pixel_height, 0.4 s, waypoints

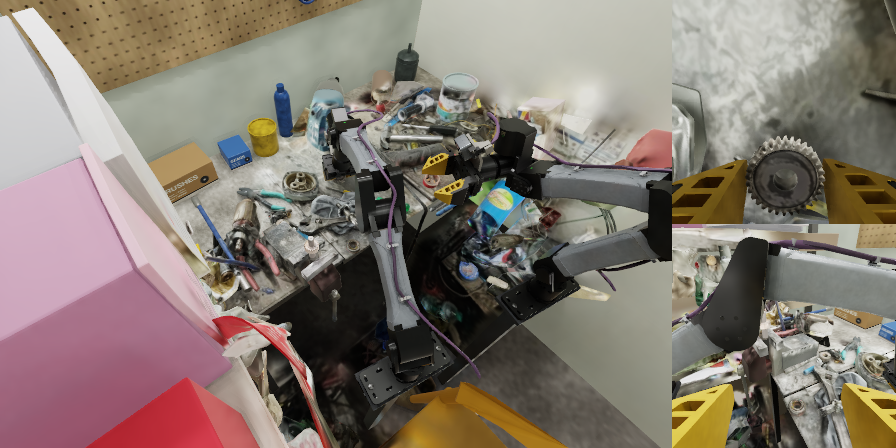R 216 576 533, -97 9 -22, -21 2 98, 65. L 9 793 758, -9 95 31, 97 1 25, 42. Camera 827, 0 81 58, 100 0 0

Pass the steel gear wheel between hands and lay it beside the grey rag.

R433181251500500500501 L341181005497499498494
